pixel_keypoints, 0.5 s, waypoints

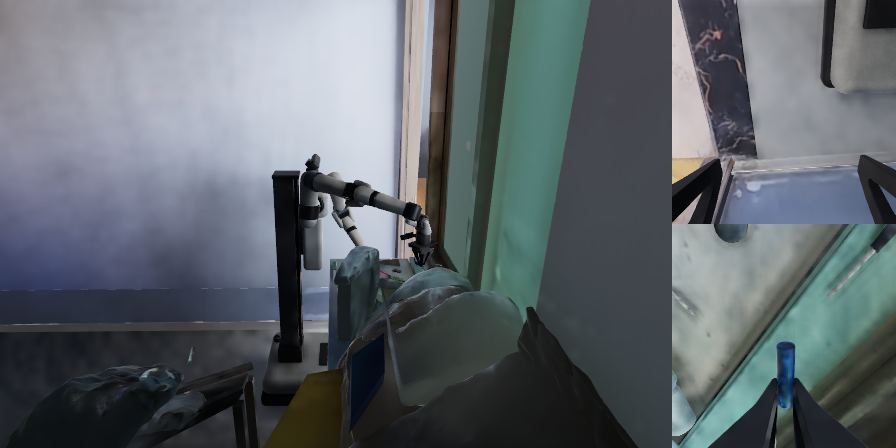R 342 158 1761, 1 94 34, 81 -20 55, 9. L 207 398 2515, -1 94 33, -100 -1 2, 89. Base. Camera 815, 0 -94 -34

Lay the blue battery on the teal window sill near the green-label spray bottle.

R590522504586564506589562502 L537575500527603500546604500 B500500500
